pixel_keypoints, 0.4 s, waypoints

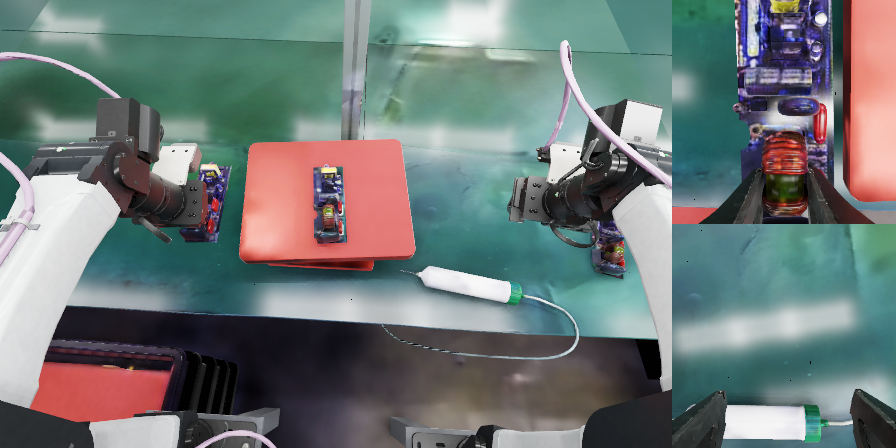R 333 -24 576, 9 8 99, 98 17 -10, 63. L -242 -20 580, 3 13 99, 100 0 -3, 22. Camera 696, 0 -44 -90

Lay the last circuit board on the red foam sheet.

R824496595742497576793513577 L430457468451471478435472474
